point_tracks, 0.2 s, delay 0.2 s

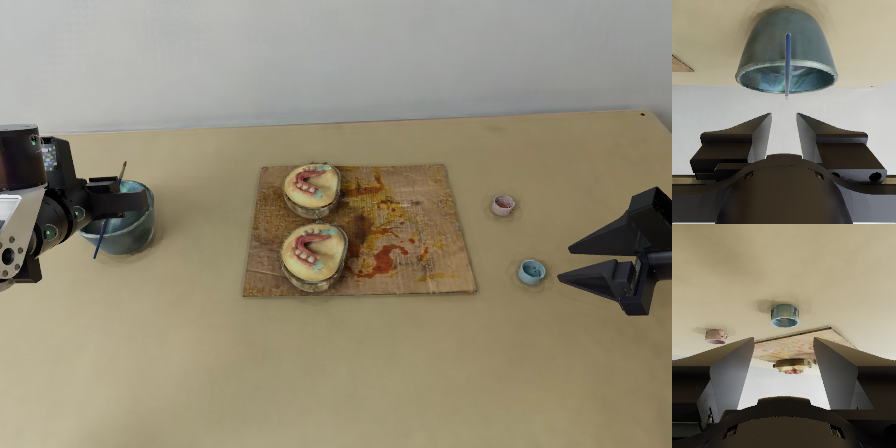R 297 49 583, -63 17 76, -54 61 -58, 52. L -303 -46 599, -6 -29 95, -100 7 -5, 27. Camera 515, -1 -68 -73
0: (689.1, 251.6, 0.492)
1: (580.4, 244.8, 0.604)
2: (566.3, 282.8, 0.562)
10: (51.6, 213.9, 0.484)
11: (81.0, 189.6, 0.598)
12: (118.7, 187.1, 0.600)

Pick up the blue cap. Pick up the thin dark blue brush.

0: (672.1, 254.9, 0.505)
1: (568.7, 247.4, 0.617)
2: (554.2, 285.0, 0.575)
10: (58.2, 214.8, 0.501)
11: (85.8, 190.9, 0.614)
12: (122.2, 188.6, 0.616)
